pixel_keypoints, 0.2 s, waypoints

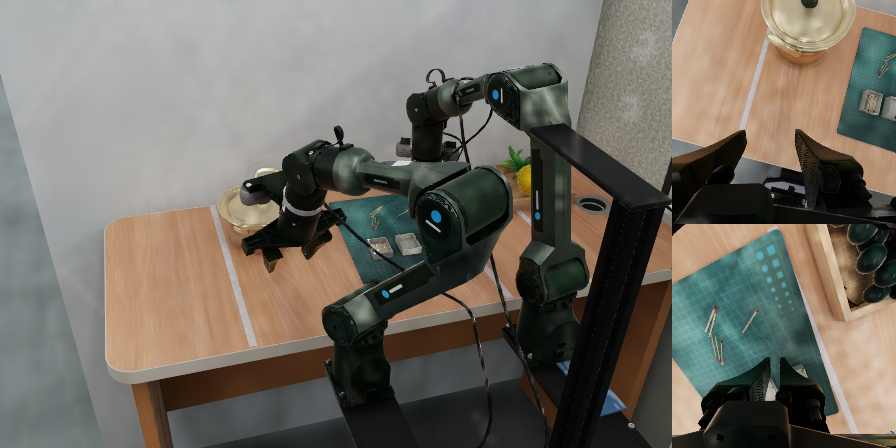R 167 -23 1314, -1 83 56, 99 10 -13, 10. L -76 52 1068, -20 59 78, 85 -28 44, 60. Camera 734, 0 -84 -54

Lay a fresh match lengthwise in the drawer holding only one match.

R585394510570472513587478508 L464480500474537500430560500
